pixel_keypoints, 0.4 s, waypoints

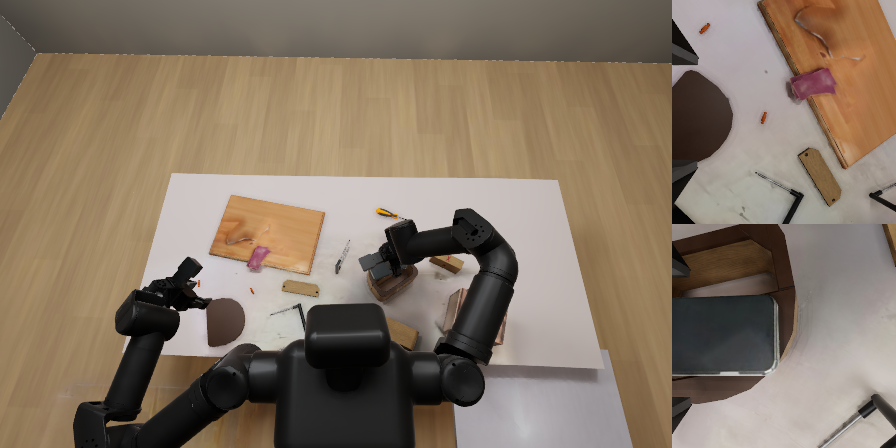R 201 151 1290, 2 40 92, -39 -84 38, 85. L -431 222 1091, 25 14 96, 74 61 -29, 71. Camera 1375, -2 -40 -92

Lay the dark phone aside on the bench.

R556548519559583516546544519 L340607500374616501358591499
